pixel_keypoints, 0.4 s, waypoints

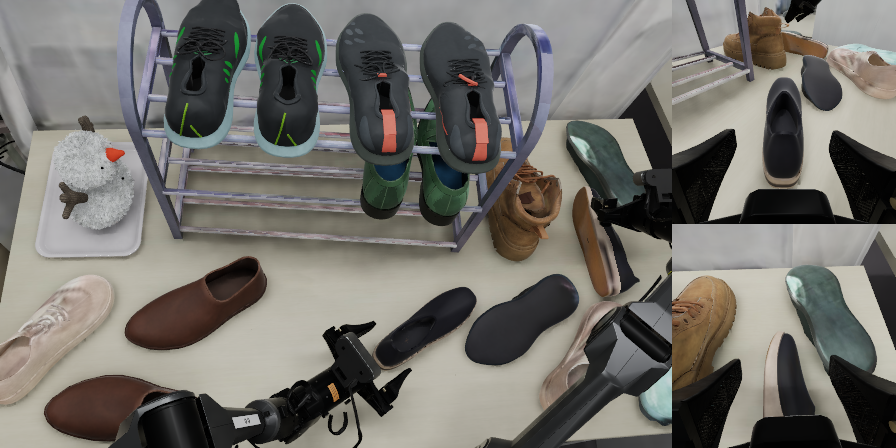R 555 -42 1106, -16 -32 93, 99 -5 16, 86. L 86 220 972, 73 -32 61, 59 74 -32, 92. Camera 1046, 9 -44 -90

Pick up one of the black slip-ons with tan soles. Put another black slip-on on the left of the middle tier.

R794506571736480566780477563 L515732571578721569543651565
